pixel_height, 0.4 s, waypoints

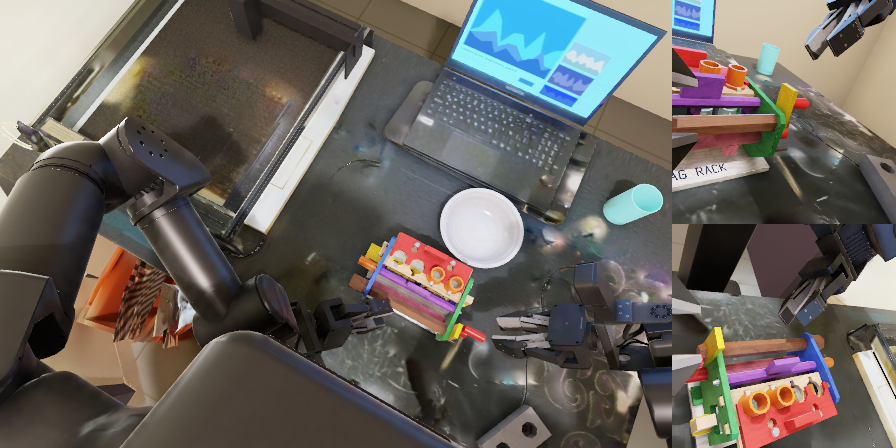R 277 704 15, -75 66 5, 45 45 77, 32. L 80 769 50, 90 39 21, -26 85 -46, 35. Camera 899, 0 96 28, 100 0 0

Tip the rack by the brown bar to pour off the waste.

R505331176490500508499 L380315123501501499501
